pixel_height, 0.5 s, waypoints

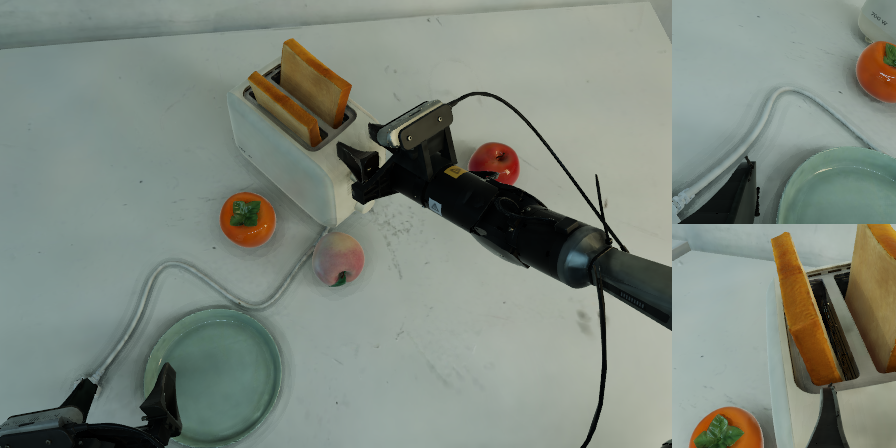R 32 566 401, -65 32 69, 75 17 64, 47. L -239 641 120, 3 41 91, 95 -30 10, 100. Camera 767, 0 89 45, 100 0 0

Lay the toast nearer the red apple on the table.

R365112223517496502501 L126384127
